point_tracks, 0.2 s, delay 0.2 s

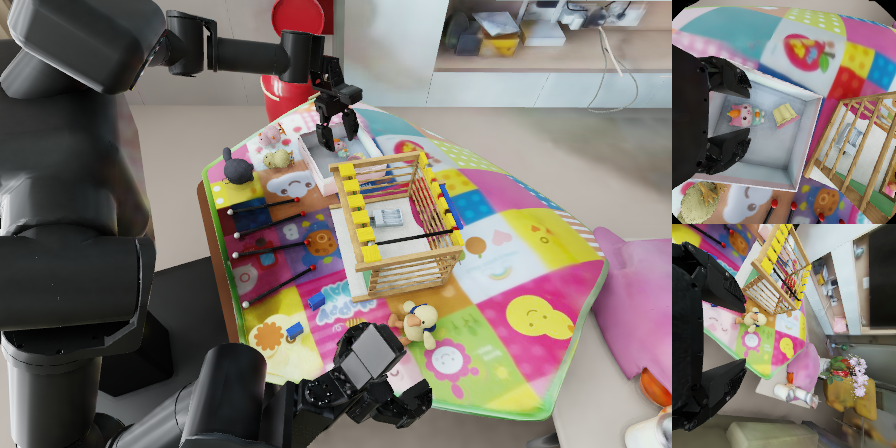R 121 218 669, 66 -5 75, 58 67 -46, 82. L 18 -239 1223, 22 74 64, -76 54 -36, 59. Camera 915, 0 -56 -83
0: (365.7, 381.1, 0.579)
1: (389.4, 331.7, 0.693)
2: (430.8, 382.8, 0.646)
10: (333.0, 108.0, 1.147)
11: (331.7, 150.9, 1.209)
12: (351.7, 138.7, 1.238)

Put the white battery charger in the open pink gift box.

10: (328.9, 83.1, 1.080)
11: (329.4, 130.5, 1.138)
12: (350.7, 117.5, 1.167)
